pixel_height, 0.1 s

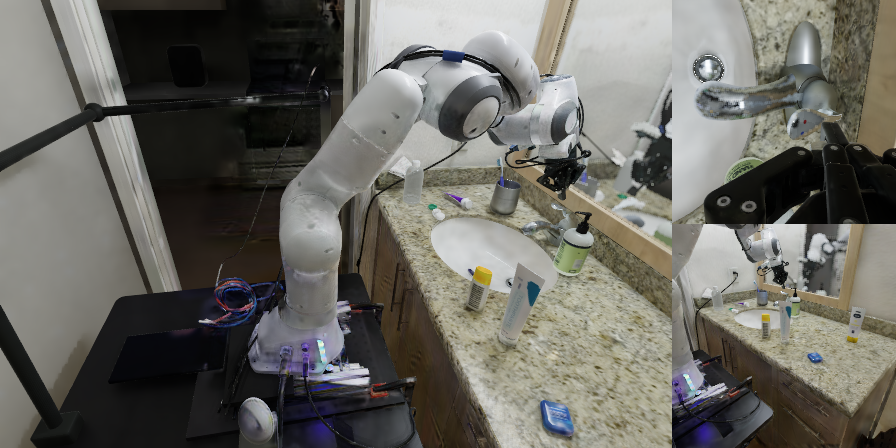R 652 458 920, 36 93 4, 92 -36 12, 0. Camera 625, 0 52 86, 100 0 0

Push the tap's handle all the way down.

R552203143501500499500
